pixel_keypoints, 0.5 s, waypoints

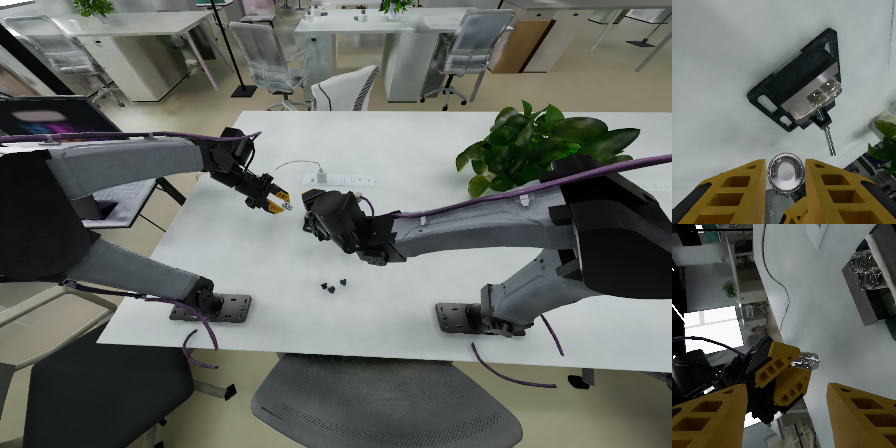R -68 -48 498, -55 -44 71, 16 78 61, 46. L -158 -60 563, 63 38 68, 55 -83 -4, 20. Camera 554, -2 -55 -83

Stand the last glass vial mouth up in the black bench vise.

R491505544466463548472489534 L408438523452460471448475457
